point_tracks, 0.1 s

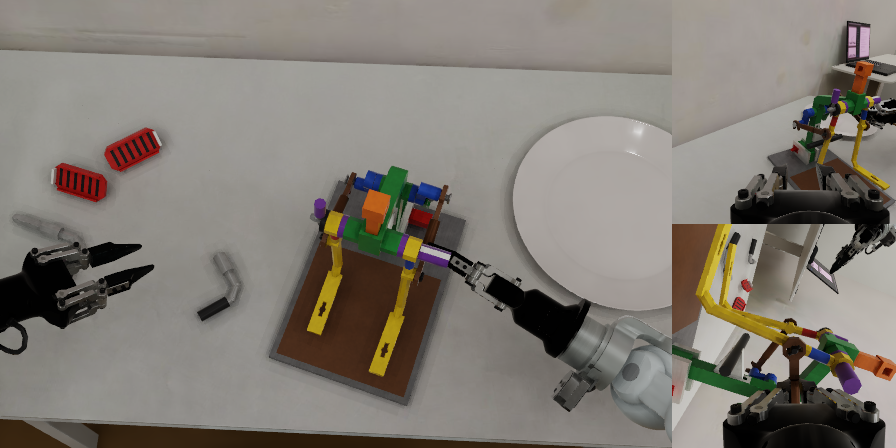R 120 30 986, -83 -53 16, -15 -8 -99, 13. L -226 40 918, 80 -28 53, 55 68 -49, 34. Camera 1092, 0 -42 -91
0: (519.6, 302.1, 0.967)
1: (434.7, 249.2, 1.002)
2: (434.0, 248.0, 0.970)
10: (32.2, 293.4, 0.855)
11: (148.1, 276.2, 0.905)
12: (127.6, 243.2, 0.931)

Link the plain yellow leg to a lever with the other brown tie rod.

0: (518.7, 302.2, 0.967)
1: (433.5, 249.4, 0.997)
2: (433.3, 248.2, 0.977)
10: (32.2, 293.5, 0.855)
11: (148.2, 276.6, 0.905)
12: (127.4, 243.1, 0.932)
